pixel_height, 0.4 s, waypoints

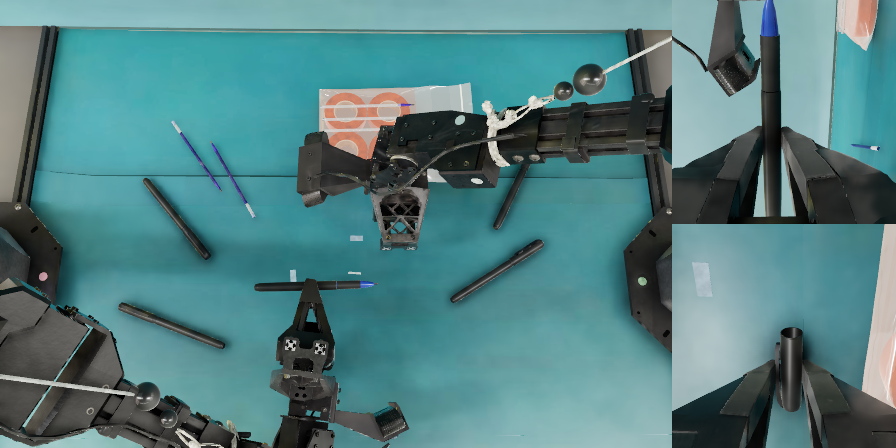R 75 789 271, 0 100 1, 0 -1 100, 12. L -25 698 137, 13 -1 99, -3 100 2, 8. Camera 801, 0 95 30, 100 0 0

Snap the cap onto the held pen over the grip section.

R396204038500499500488 L315292103500500501492
